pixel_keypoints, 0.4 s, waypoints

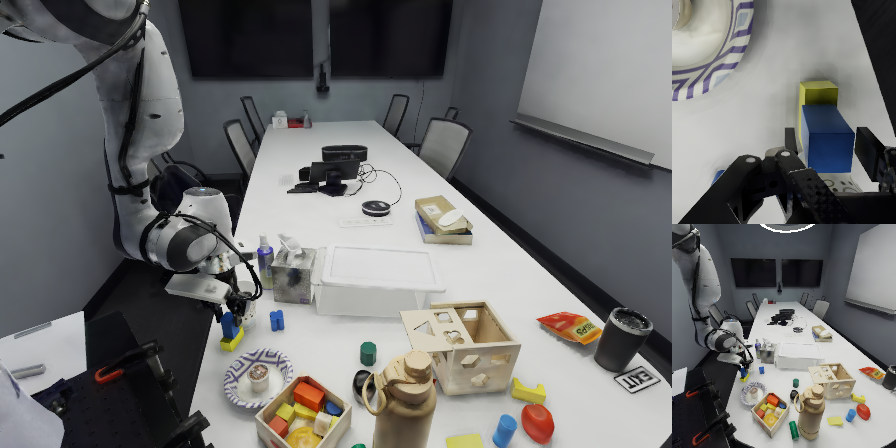R -266 239 812, 0 89 46, -96 -12 25, 48. Camera 664, 0 -89 -46

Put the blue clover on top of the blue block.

R384560466403625468382617470
